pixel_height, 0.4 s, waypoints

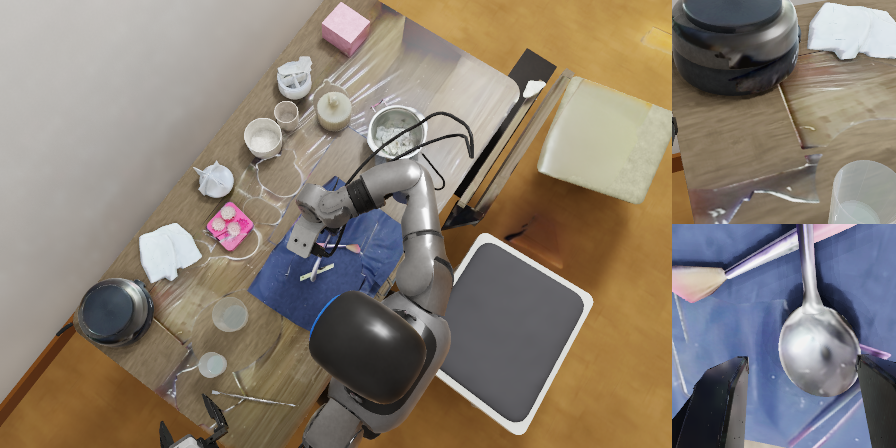R -19 1109 276, 14 99 -8, -85 16 50, 32. L -269 1010 -89, -51 30 80, 83 -5 55, 82. Camera 1202, 0 97 25, 100 0 0

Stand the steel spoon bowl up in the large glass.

R324228091502493497499 L185413192
